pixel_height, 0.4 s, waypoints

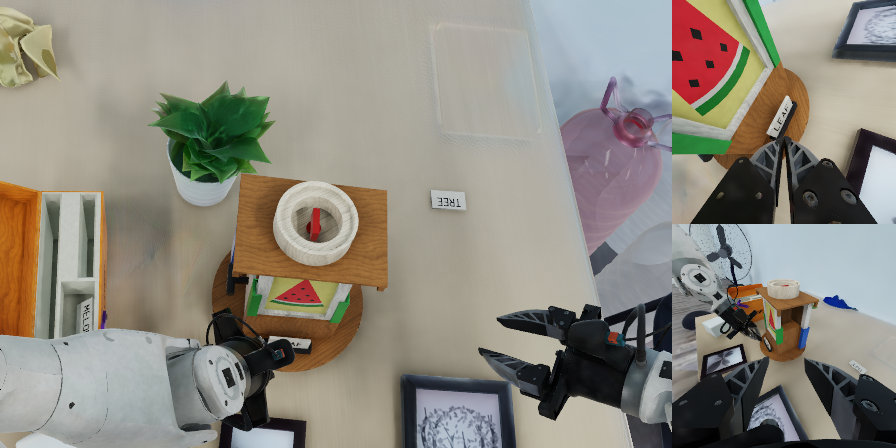R 377 937 365, -75 50 43, 49 0 87, 45. L 116 1118 391, 42 78 45, 41 28 -87, 0. Camera 1170, 17 87 47, 98 -19 0

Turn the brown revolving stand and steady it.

R501341233500500500501 L255356042488461469500
